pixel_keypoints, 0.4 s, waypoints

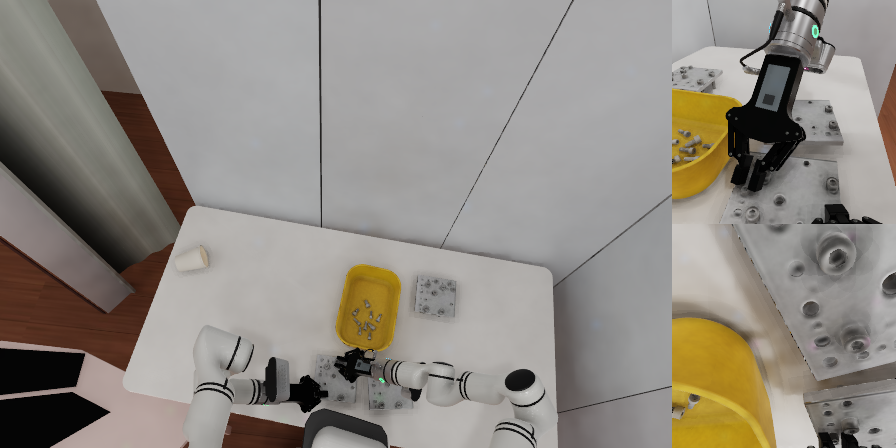R 11 379 1280, -68 9 73, -35 83 -43, 13. L -31 450 1237, 80 23 55, 7 88 -47, 0. Camera 1359, 2 -46 -89

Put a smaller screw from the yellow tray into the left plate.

R539711491507698487505712492 L449751501487759501487747501
